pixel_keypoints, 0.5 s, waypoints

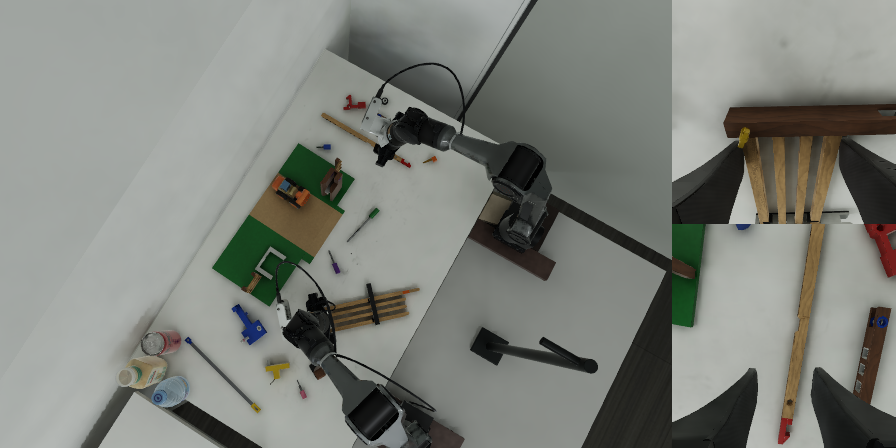R 121 -204 1418, -21 5 98, 41 -90 14, 36. L -24 247 1397, 24 10 97, -21 -97 15, 65. Camera 1440, 0 -17 -99

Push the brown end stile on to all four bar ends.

R579332516558358515567336514 L478649500488631498492656502
